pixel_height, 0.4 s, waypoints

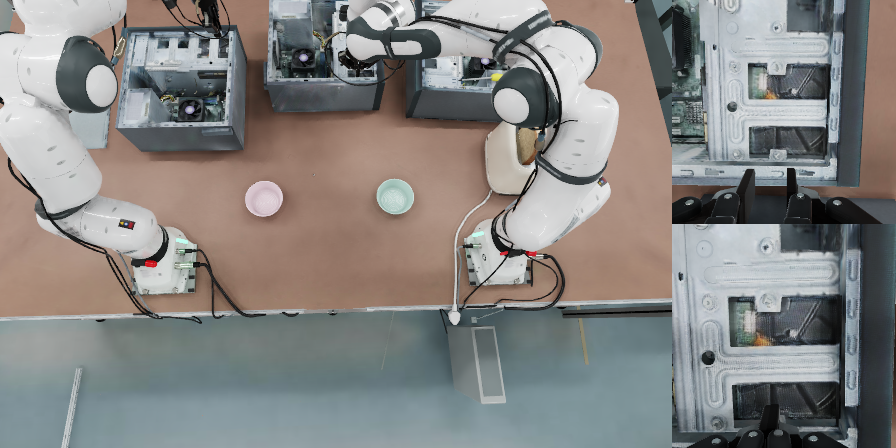R 79 983 762, 0 100 0, 100 0 3, 2. L -352 915 858, 0 100 0, -4 0 100, 26. Camera 1144, 1 97 26, 100 -1 0

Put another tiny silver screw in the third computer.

R358073162500500500524 L217030229500500500499
